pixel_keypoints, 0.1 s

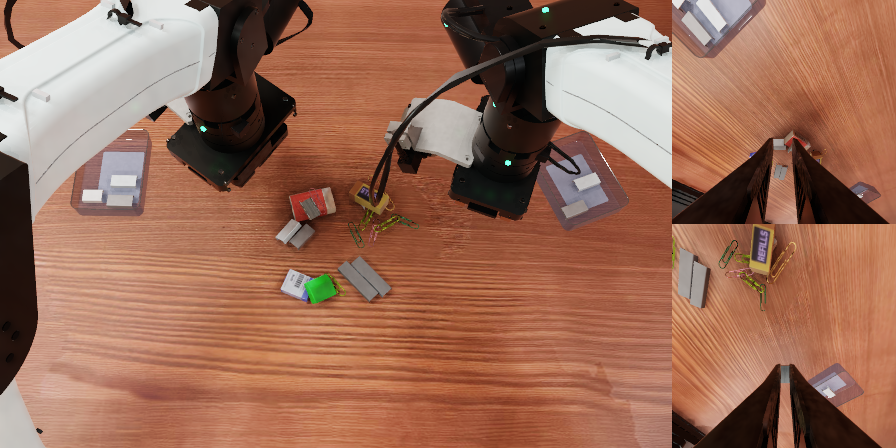R 143 -29 699, -1 36 93, 35 -87 34, 11. L -88 -57 696, 2 33 94, 61 -75 25, 23. Camera 701, 1 -38 -92

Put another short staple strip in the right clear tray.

R728352492691453498691417494 L436322482469387484431431488
